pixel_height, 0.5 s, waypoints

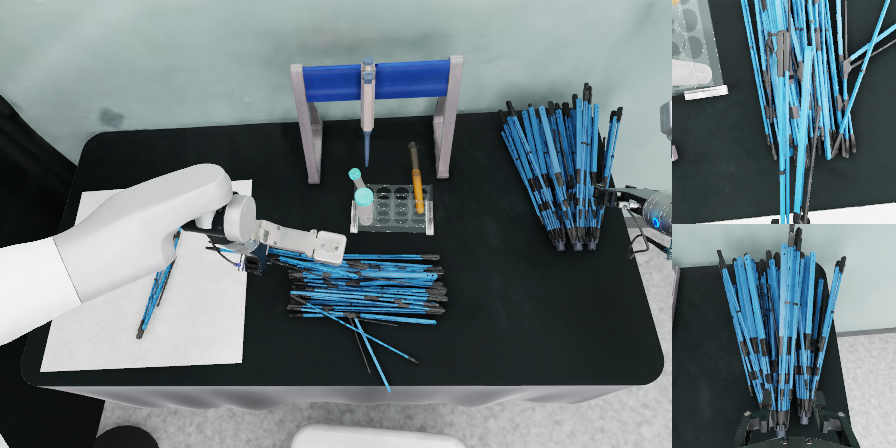R 398 694 366, 4 77 64, 100 2 -9, 40. L -190 744 299, 3 98 19, -19 19 -96, 21. Camera 876, -8 90 42, 100 9 0

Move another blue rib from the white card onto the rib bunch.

R617191182500500500499 L327266120501486499479
